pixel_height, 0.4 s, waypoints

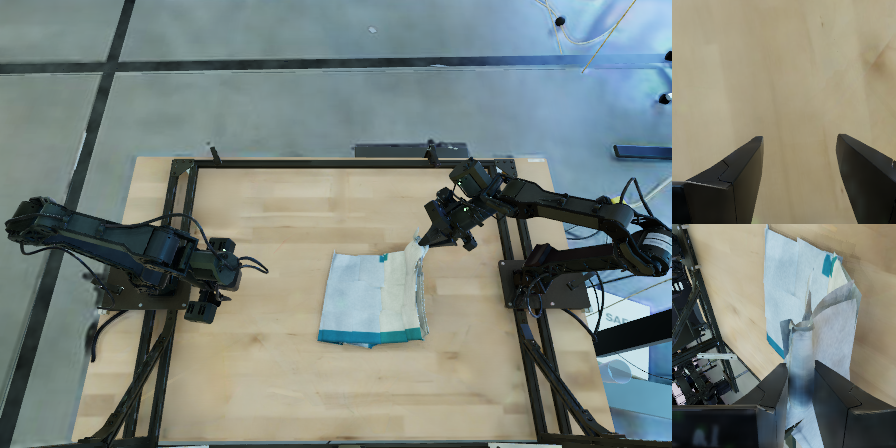R 221 910 361, -73 59 -35, 64 76 -5, 12. L -242 936 258, 31 95 -5, -17 0 -98, 39. Camera 1049, 1 91 41, 100 -1 0

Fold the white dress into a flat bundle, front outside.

R431248119503500503488 L228289113500500500499
